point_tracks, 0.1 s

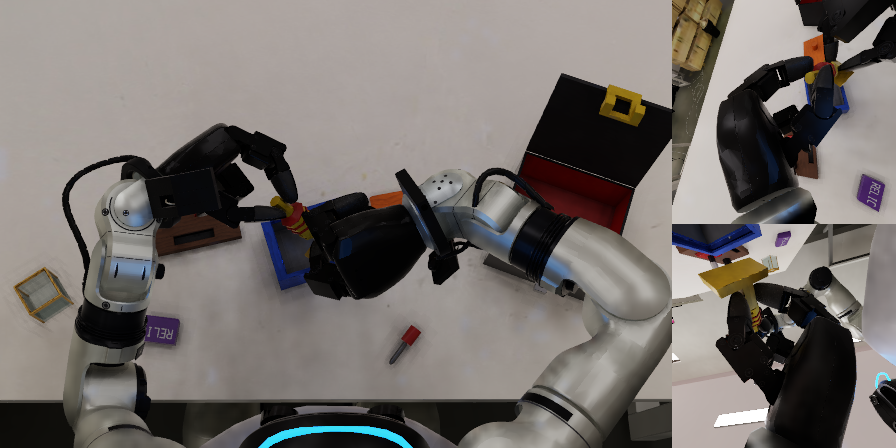R -15 14 812, -62 -28 73, -57 80 -17, 11, tips 6 76 128, 5 95 124, -40 44 61. L -53 -18 777, 83 52 20, -46 85 -27, 10, tips -1 -79 128, -1 -93 130, -41 -42 56. Camera 874, -1 -34 -94
0: (399.0, 274.9, 0.725)
1: (330.1, 225.1, 0.815)
2: (313.2, 248.9, 0.810)
3: (0.006, 0.076, 0.128)
4: (0.005, 0.095, 0.124)
5: (-0.040, 0.044, 0.061)
10: (179.3, 141.7, 0.753)
11: (275.8, 218.6, 0.773)
12: (290.3, 193.4, 0.781)
13: (-0.001, -0.079, 0.128)
14: (-0.001, -0.093, 0.130)
15: (-0.041, -0.042, 0.056)

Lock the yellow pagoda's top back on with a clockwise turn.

0: (399.0, 275.7, 0.725)
1: (327.2, 229.6, 0.814)
2: (316.3, 244.9, 0.810)
4: (0.005, 0.096, 0.125)
10: (186.1, 132.9, 0.755)
11: (278.2, 213.9, 0.774)
12: (289.7, 198.0, 0.777)
